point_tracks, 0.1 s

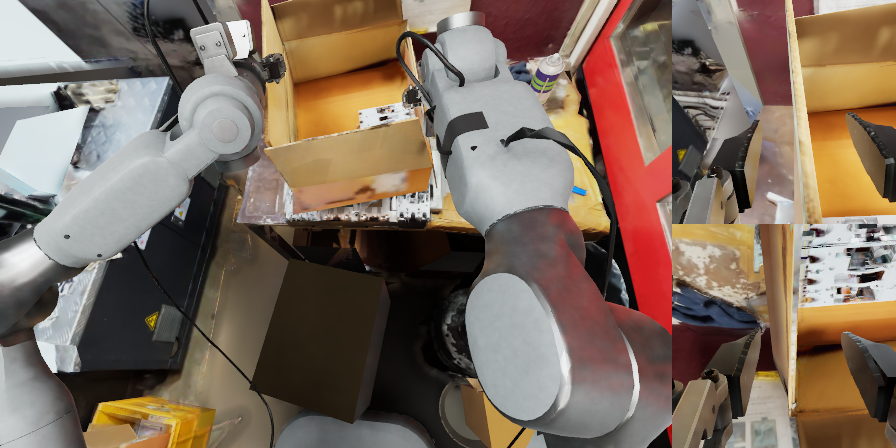R 183 -263 731, 4 -24 97, -99 9 7, 52. L -138 -301 635, -2 -58 81, 99 -15 -8, 51. Camera 848, -19 -37 -91
0: (434.8, 93.1, 0.615)
1: (438.5, 98.6, 0.729)
2: (404.7, 102.5, 0.734)
10: (249.4, 76.6, 0.537)
11: (279.9, 58.1, 0.632)
12: (243.0, 65.2, 0.638)

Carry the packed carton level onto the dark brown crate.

0: (433.9, 97.9, 0.629)
1: (437.4, 102.2, 0.743)
2: (404.8, 106.0, 0.748)
10: (253.2, 76.5, 0.554)
11: (282.1, 58.6, 0.649)
12: (246.4, 65.4, 0.655)
